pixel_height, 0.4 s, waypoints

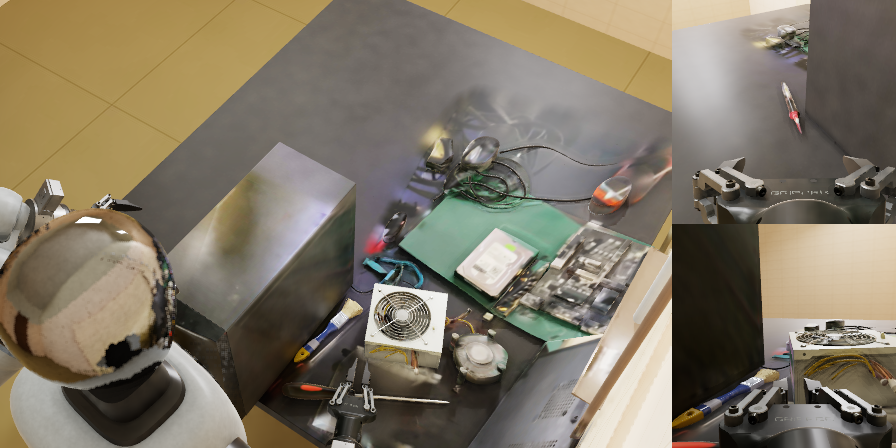R 49 1419 698, 18 8 98, 98 2 -19, 17. L -373 1295 935, 75 56 34, 41 1 -91, 102. Camera 1473, 0 81 59, 100 0 0

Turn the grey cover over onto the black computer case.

R364350053498498497499
